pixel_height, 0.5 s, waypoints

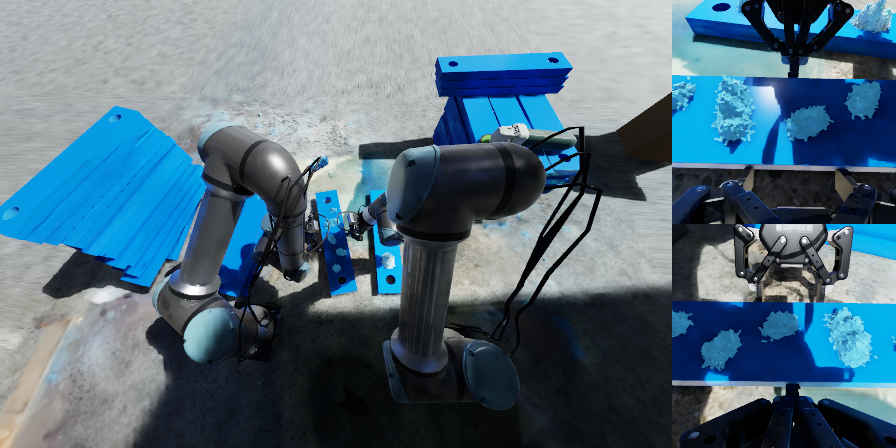R 15 904 355, -49 87 -8, -17 0 98, 0. L -117 918 332, 48 87 8, 17 -1 -99, 88. Camera 940, -5 91 41, 100 5 0

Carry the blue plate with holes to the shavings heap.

R343226073500500501501 L316230061501501500500
